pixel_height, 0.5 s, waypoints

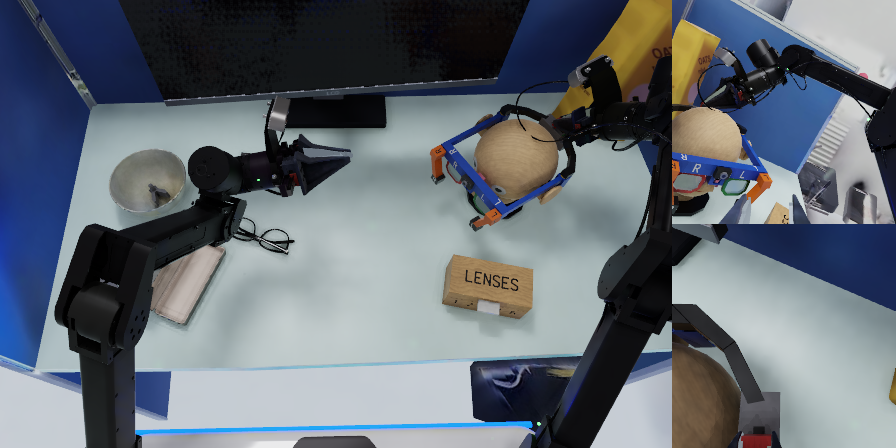R 401 686 563, -42 71 57, 85 8 52, 14. L 10 603 427, 98 -21 7, -4 -47 -88, 22. Camera 864, 0 89 46, 100 0 0

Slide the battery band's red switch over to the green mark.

R567127178500499500497 L342157262500500500501
